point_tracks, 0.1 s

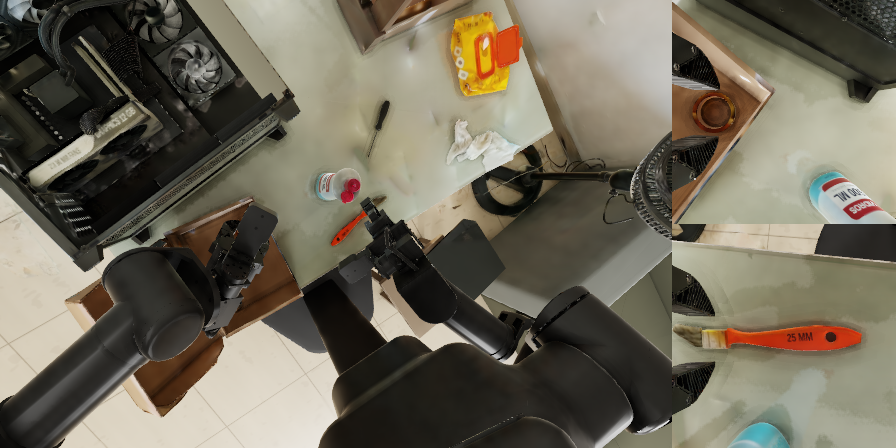R 96 -37 887, -11 -40 91, -63 -68 -37, 42. L -185 19 711, -9 -35 93, 86 45 25, 42. Camera 870, 24 10 -97
0: (383.8, 229.1, 0.778)
1: (380.0, 218.2, 0.899)
2: (365.9, 201.3, 0.876)
10: (236.1, 259.0, 0.599)
11: (260.5, 239.7, 0.719)
12: (232.9, 226.5, 0.704)

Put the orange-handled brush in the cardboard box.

0: (382.8, 227.7, 0.784)
1: (379.3, 216.9, 0.904)
2: (365.3, 200.4, 0.881)
10: (236.2, 259.0, 0.599)
11: (260.6, 239.7, 0.719)
12: (233.0, 226.4, 0.704)
